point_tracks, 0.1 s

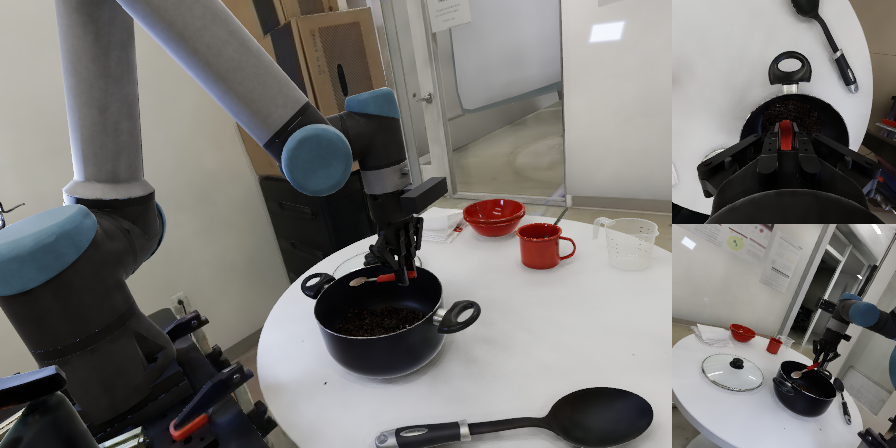R 121 83 615, 24 92 32, -67 40 -63, 18. Camera 467, -24 -91 -33
0: (392.5, 207.5, 0.576)
1: (411.2, 266.2, 0.627)
2: (399.4, 276.6, 0.603)

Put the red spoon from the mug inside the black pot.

0: (397.9, 251.2, 0.582)
1: (405.4, 306.0, 0.638)
2: (399.3, 312.1, 0.625)
